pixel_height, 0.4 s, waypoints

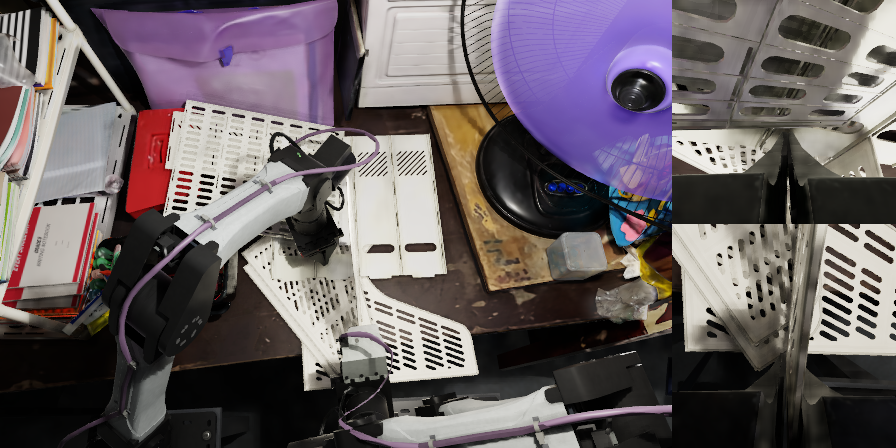R 44 766 40, -2 75 67, 99 -8 12, 5. L -25 797 256, 5 100 -4, 92 -3 40, 0. Camera 821, 0 93 37, 100 0 0

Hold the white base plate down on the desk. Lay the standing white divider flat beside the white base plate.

R362415052490510505495 L320258000501499505500
